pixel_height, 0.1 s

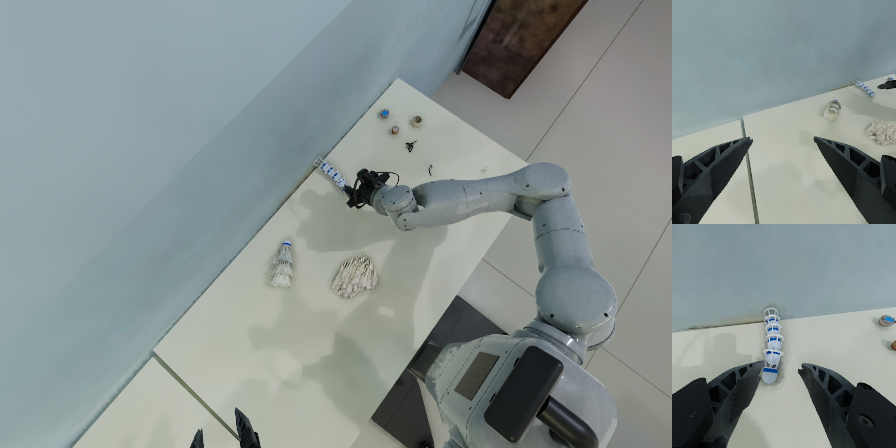R 57 977 400, -44 69 58, 78 -2 62, 49. L -247 799 -221, -38 59 71, 88 -1 47, 79. Camera 1045, 0 96 26, 100 0 0

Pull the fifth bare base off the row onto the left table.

R355193065497502500501 L219425246500500500501
